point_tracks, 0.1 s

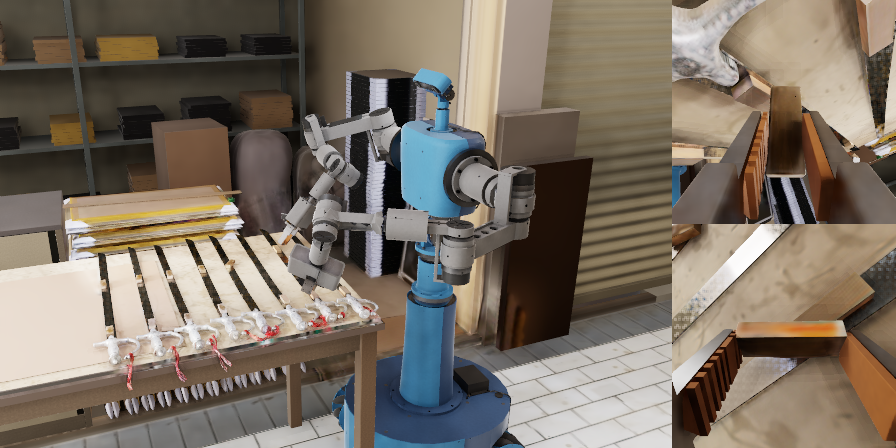R -167 53 2076, -58 81 8, 21 6 98, 45. L -67 164 1730, -14 49 86, -92 -38 6, 15. Camera 806, 0 -94 -34
0: (305.7, 210.2, 2.067)
1: (281.1, 240.0, 2.045)
2: (287.0, 240.7, 2.108)
10: (316.1, 265.6, 1.627)
11: (304.9, 282.4, 1.731)
12: (316.9, 287.5, 1.729)

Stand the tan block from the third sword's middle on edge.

0: (308.3, 211.4, 2.071)
1: (284.6, 241.7, 2.051)
2: (287.9, 240.7, 2.110)
10: (317.7, 264.8, 1.630)
11: (309.9, 282.5, 1.736)
12: (321.1, 286.0, 1.733)
